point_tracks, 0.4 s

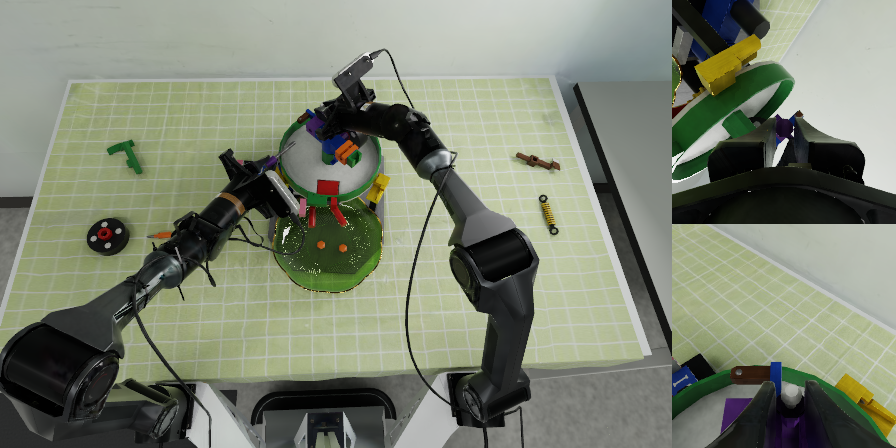R -25 -231 808, -62 -31 72, 69 -65 31, 15. L -134 -115 778, 34 -62 71, -51 -75 -41, 14. Camera 868, 3 -41 -91
0: (363.3, 116.6, 0.721)
1: (317.8, 114.9, 0.803)
2: (329.8, 105.3, 0.813)
10: (235.5, 200.7, 0.694)
11: (262.3, 158.0, 0.771)
12: (272.4, 172.0, 0.785)

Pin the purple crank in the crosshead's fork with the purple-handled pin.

0: (363.3, 116.6, 0.721)
1: (320.4, 112.8, 0.805)
2: (327.3, 107.3, 0.811)
10: (245.9, 192.7, 0.702)
11: (273.8, 154.4, 0.782)
12: (279.6, 162.8, 0.791)
